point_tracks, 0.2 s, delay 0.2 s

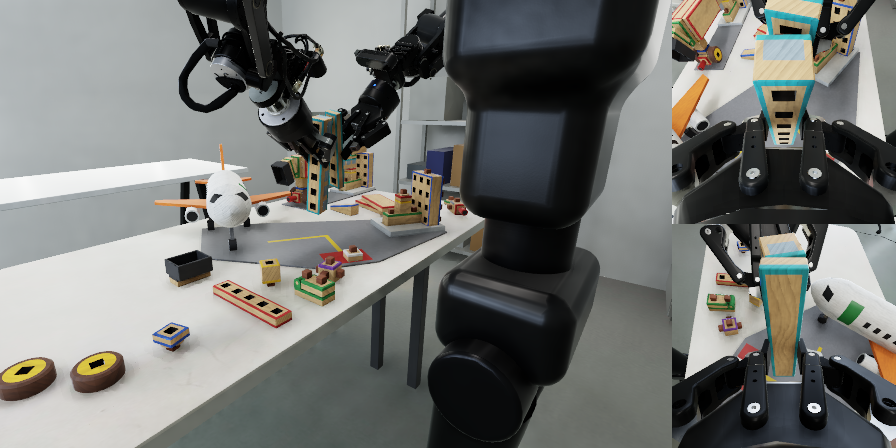R 8 -149 758, -59 79 -17, -70 -39 60, 31. L -36 -124 716, 32 35 88, 85 30 -43, 32. Camera 296, 0 -96 -29
0: (373.9, 107.2, 0.779)
1: (349.0, 154.0, 0.743)
2: (331.3, 147.1, 0.774)
10: (290.7, 122.4, 0.611)
11: (328.8, 162.4, 0.705)
12: (306.2, 156.2, 0.727)

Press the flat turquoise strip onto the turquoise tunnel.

0: (373.2, 110.2, 0.781)
1: (342.1, 154.1, 0.753)
2: (335.1, 151.3, 0.765)
10: (291.4, 120.3, 0.610)
11: (323.4, 157.5, 0.712)
12: (314.7, 155.2, 0.721)
